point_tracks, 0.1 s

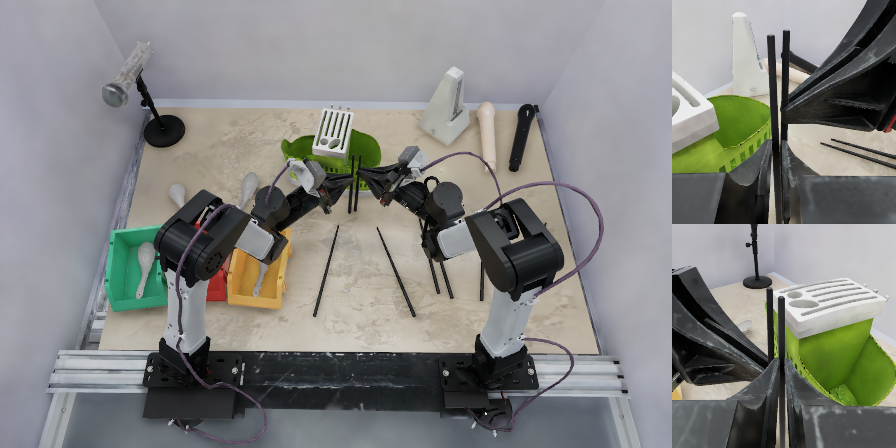R 60 -115 950, -80 -59 10, 58 -73 37, 5. L 26 -103 970, 81 -58 9, 56 73 -38, 5. Camera 975, 0 -47 -88
0: (408.1, 203.6, 0.938)
1: (360.3, 175.5, 0.945)
2: (366.6, 167.8, 0.954)
10: (304.0, 208.6, 0.959)
11: (351.0, 181.9, 0.965)
12: (344.5, 174.1, 0.975)

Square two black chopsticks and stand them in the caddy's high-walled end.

0: (409.0, 202.3, 0.933)
1: (361.0, 174.6, 0.945)
2: (366.0, 168.5, 0.953)
10: (302.8, 207.4, 0.953)
11: (349.5, 180.6, 0.966)
12: (344.3, 174.6, 0.975)
